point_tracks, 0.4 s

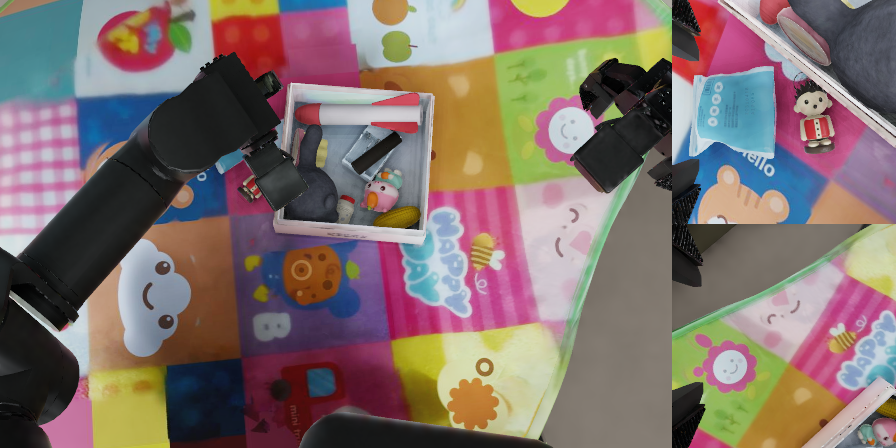R 331 -90 983, 1 20 98, -65 -75 15, 82. L -152 -144 1129, -20 -7 98, -82 56 -13, 82. Camera 1133, 0 -22 -98
0: (659.5, 112.8, 0.865)
1: (652.3, 179.0, 0.975)
2: (590.8, 114.4, 0.991)
10: (228.7, 110.3, 1.012)
11: (189.8, 137.0, 1.123)
12: (253.9, 95.2, 1.136)

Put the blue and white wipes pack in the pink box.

0: (659.6, 113.1, 0.865)
1: (652.4, 179.2, 0.975)
2: (591.0, 114.5, 0.991)
10: (228.5, 113.8, 1.052)
11: (190.7, 139.3, 1.162)
12: (252.8, 99.2, 1.176)
